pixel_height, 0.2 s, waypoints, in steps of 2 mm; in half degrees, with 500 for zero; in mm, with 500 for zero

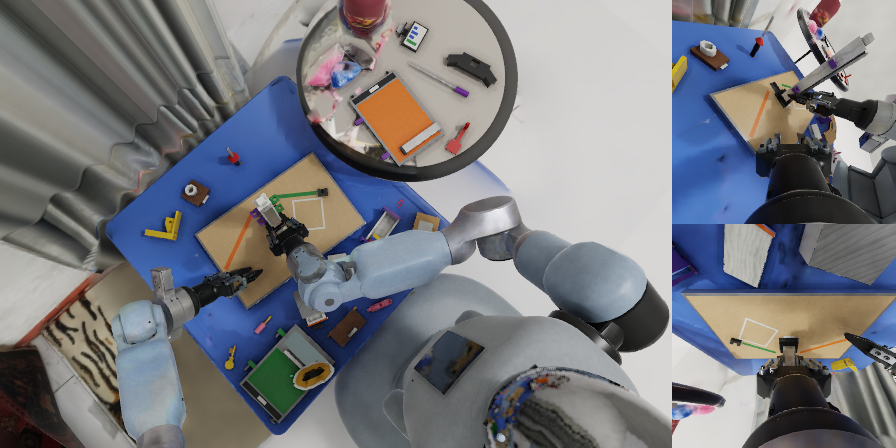R -143 1245 204, -42 72 56, -80 -1 -59, 30. L -189 1245 84, 65 64 40, 74 -65 -16, 39. Camera 1304, 0 99 15, 100 0 0

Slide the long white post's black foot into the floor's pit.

R274219028501501500470 L254270030500500500499
